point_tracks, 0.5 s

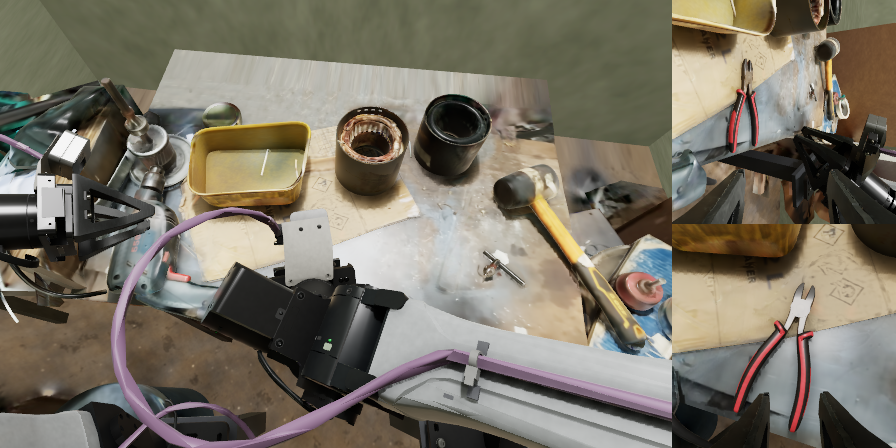R -39 65 477, -14 -23 96, 98 -14 11, 26. L -234 -6 421, 83 -4 56, 51 -34 -79, 41. Camera 573, 2 -44 -90
0: (314.6, 314.7, 0.362)
1: (290.6, 274.6, 0.475)
2: (324.2, 269.3, 0.480)
10: (3.2, 222.6, 0.354)
11: (141.6, 208.9, 0.397)
12: (137.6, 227.2, 0.445)

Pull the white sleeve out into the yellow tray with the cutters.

0: (319.9, 316.3, 0.361)
1: (298.2, 277.0, 0.476)
2: (331.6, 272.0, 0.479)
10: (3.2, 222.5, 0.354)
11: (141.6, 208.9, 0.397)
12: (137.6, 227.2, 0.446)
